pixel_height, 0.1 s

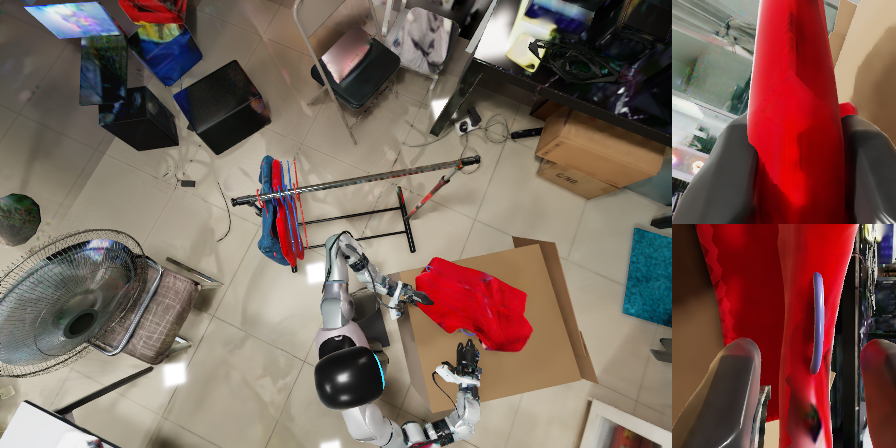R 398 1040 -184, 18 37 91, 23 -92 32, 32. L 287 1060 -64, 91 -1 -41, -16 91 -38, 22. Camera 1222, 0 98 18, 100 0 0

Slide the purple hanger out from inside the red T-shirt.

R466348186501500500501 L426304161500500500478
